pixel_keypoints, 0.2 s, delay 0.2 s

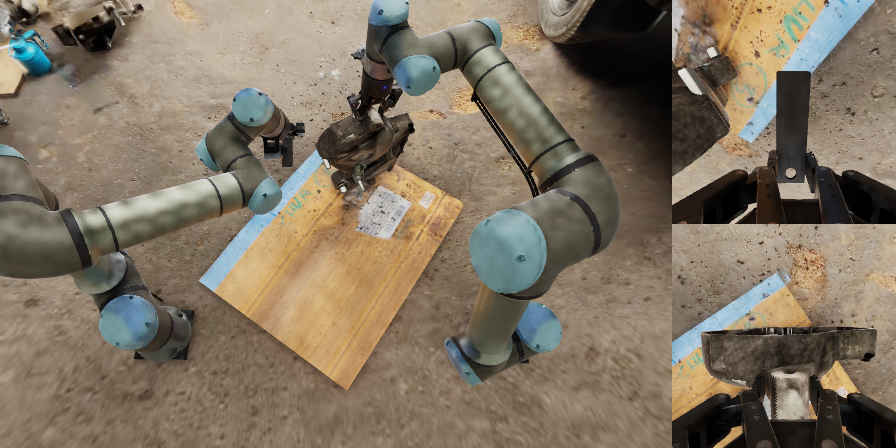R 94 -280 992, -3 40 91, 94 -31 16, 48. L -141 -253 1065, 10 -5 99, -99 4 10, 31. Camera 1117, 1 -41 -91

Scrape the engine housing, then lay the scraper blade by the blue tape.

R542294498530348501542343495 L440353502448367500455367503
